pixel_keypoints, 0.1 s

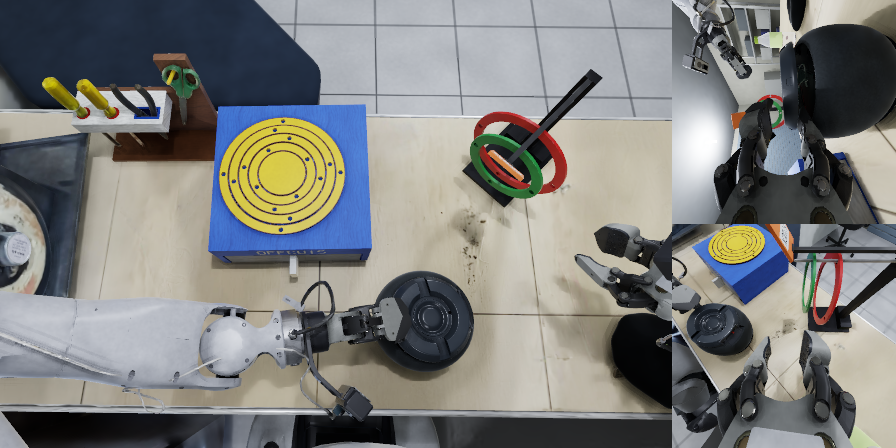R 342 32 534, -62 -44 65, 70 -69 19, 41. L 94 143 603, 97 -10 20, -16 33 93, 31. Camera 753, 0 -28 -96

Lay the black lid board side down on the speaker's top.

R858612500742558501766514499 L487658474557643499572637487
